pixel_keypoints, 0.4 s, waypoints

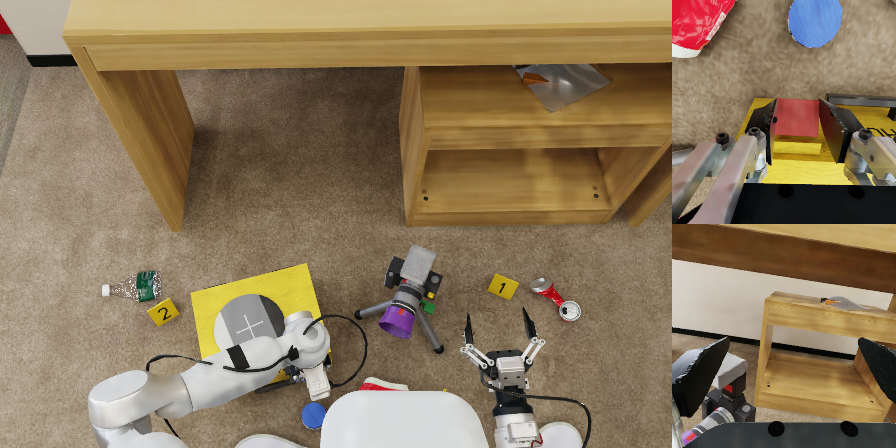R 293 157 1112, -5 -91 40, 99 -11 -11, 98. L -56 365 1448, 0 43 90, -96 26 -12, 36. Camera 1581, -1 -47 -88

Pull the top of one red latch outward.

L476717501469738500488730500
